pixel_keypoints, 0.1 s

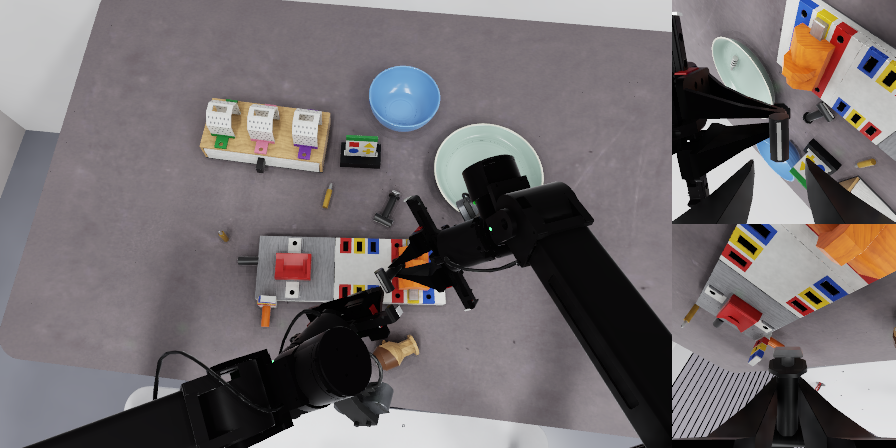R 89 65 636, -69 33 64, 50 86 9, 13. L 43 95 579, 52 -38 77, -70 33 63, 30. Camera 763, 0 -31 -95

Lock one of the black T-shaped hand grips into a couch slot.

R634528498558557499565575498 L491675525525604518550592524
